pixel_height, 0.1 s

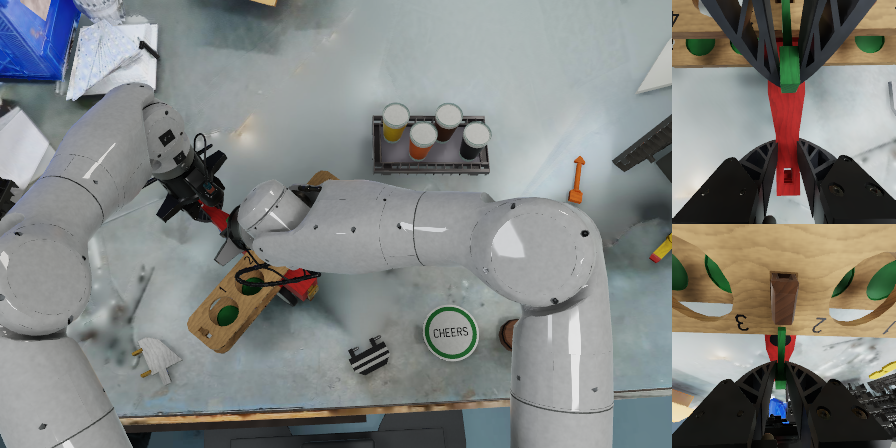R -172 871 318, -40 86 30, -60 0 -80, 11. L -222 922 358, 20 97 -16, -61 0 -79, 24. Camera 1026, 0 94 34, 100 0 0

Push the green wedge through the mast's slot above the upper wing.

R235224155500500500489 L213213105500500500476
